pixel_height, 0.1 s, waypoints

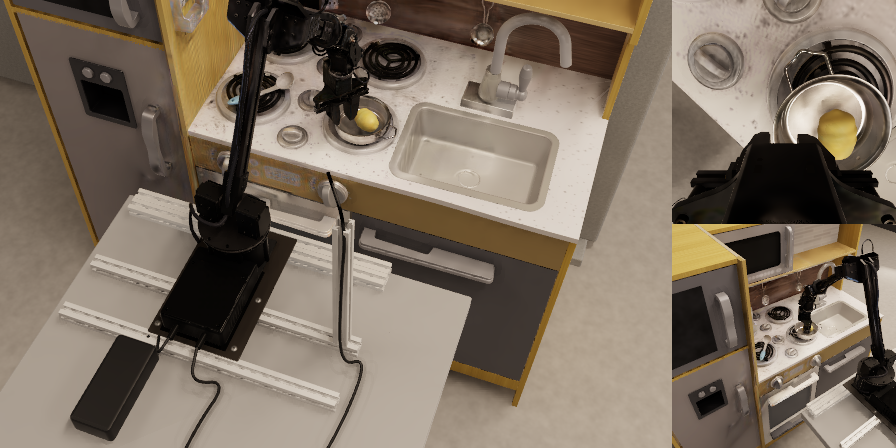R 9 1044 1030, 0 100 0, 87 0 49, 22. Camera 1186, 0 79 61, 100 0 0

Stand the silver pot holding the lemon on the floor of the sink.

R338114141501499500501
